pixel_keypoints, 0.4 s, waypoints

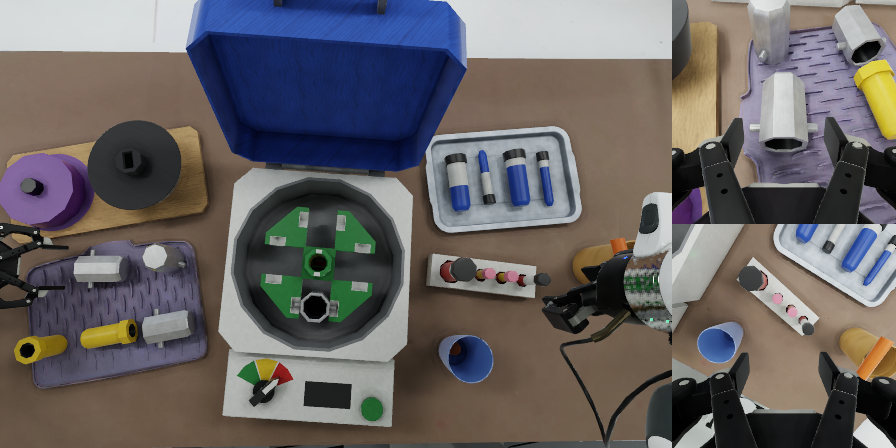R 315 88 580, -2 16 99, 83 -55 10, 67. L -484 77 760, 78 9 62, 1 99 -16, 67. Camera 851, 2 -16 -99

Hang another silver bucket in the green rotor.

R794596500708624500755571500 L150563521231602519236531519
